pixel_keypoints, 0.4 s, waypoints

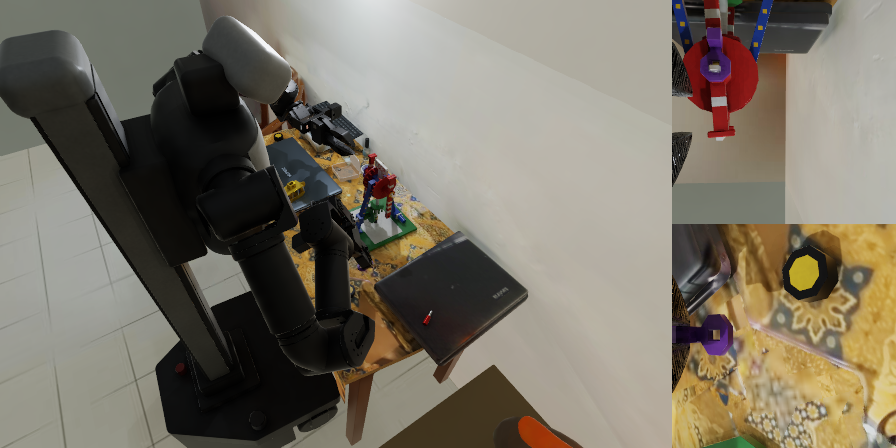R 97 111 1101, 49 55 68, -11 -73 67, 11. L 49 -236 1206, 70 54 -48, 0 -66 -75, 24. Camera 959, 0 -67 -74

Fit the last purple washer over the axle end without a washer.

R516509473537547479536538472 L490364500516377497515397503
